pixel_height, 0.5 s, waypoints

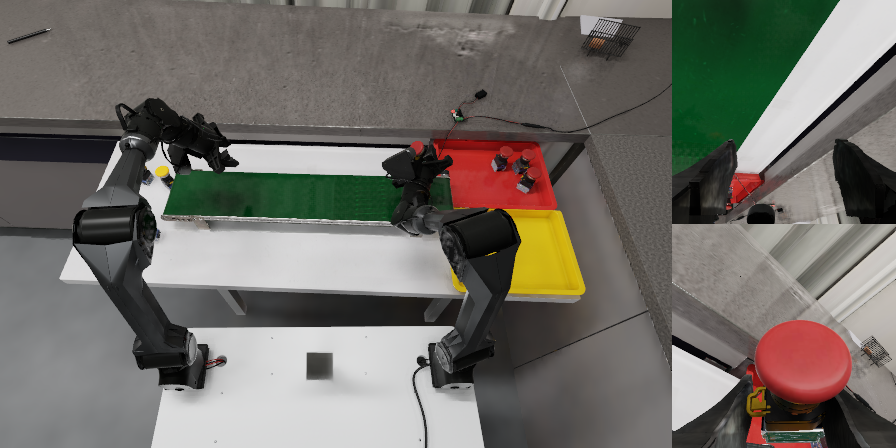R 220 725 619, 29 14 95, 69 -72 -10, 39. L -255 693 596, 44 84 32, -43 -12 90, 55. Camera 896, 0 87 50, 100 0 0

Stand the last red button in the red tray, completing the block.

R459166141507534540473 L199151187511525548501
